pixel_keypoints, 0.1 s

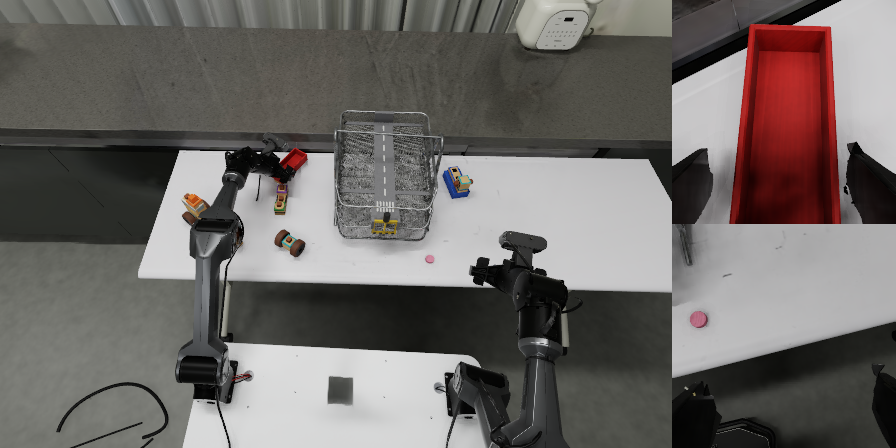R 359 107 795, 15 -1 99, 97 20 -14, 87. L -172 -178 1169, 36 -4 93, 82 49 -30, 73. Camera 938, -1 -53 -85

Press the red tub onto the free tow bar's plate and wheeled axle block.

R682587500636565500690581499 L427414504459432502435411505
